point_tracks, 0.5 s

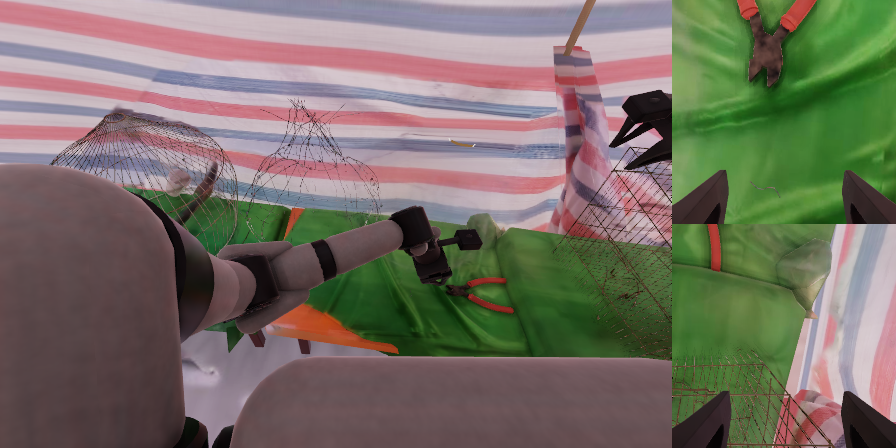R 543 -132 509, -20 47 86, -4 -88 47, 53. L 242 116 653, 48 59 65, 4 73 -69, 55. Base. Camera 735, 1 -69 -72
0: (715.5, 98.2, 0.406)
1: (636.7, 168.9, 0.492)
2: (615.5, 139.5, 0.526)
10: (423.1, 245.5, 0.575)
11: (441.3, 286.0, 0.628)
12: (432.3, 259.6, 0.679)
base: (0.000, 0.000, 0.000)

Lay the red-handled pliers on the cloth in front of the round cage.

0: (716.9, 96.8, 0.404)
1: (637.7, 168.1, 0.491)
2: (616.3, 138.4, 0.525)
10: (430.6, 250.7, 0.584)
11: (446.6, 290.5, 0.637)
12: (437.4, 264.3, 0.688)
base: (0.000, 0.000, -0.001)
